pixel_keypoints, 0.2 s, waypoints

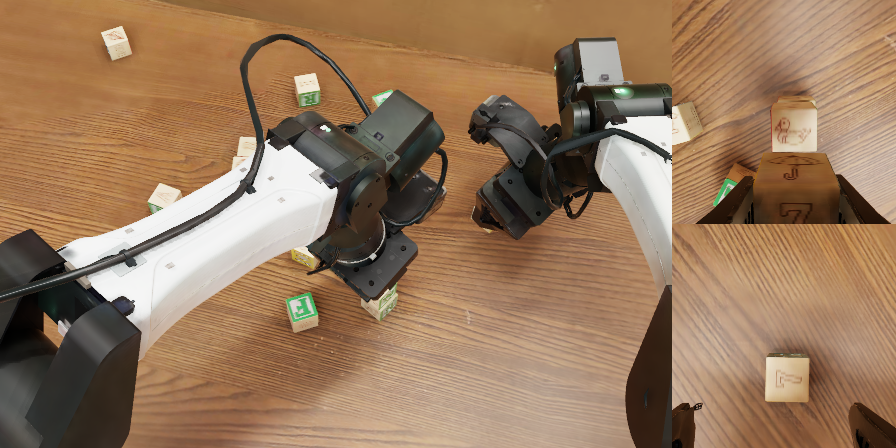R 190 -32 875, -30 22 93, 69 -63 37, 75. L 35 46 787, 17 35 92, 72 59 -36, 30. Camera 819, 0 -50 -87

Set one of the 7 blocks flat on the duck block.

R727421508640506505692427508 L516505491547580496520547490
